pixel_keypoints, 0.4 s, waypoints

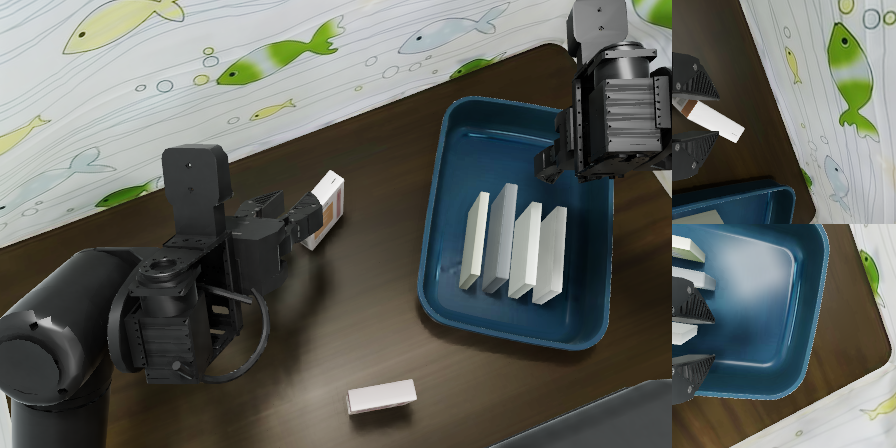R 297 -67 707, 18 14 97, 98 -1 -18, 31. L -51 -22 643, 26 -34 90, 96 6 -25, 30. Camera 766, 0 -35 -94

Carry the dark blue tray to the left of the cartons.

R787388492732437492778445490 L535459509569463524531457518
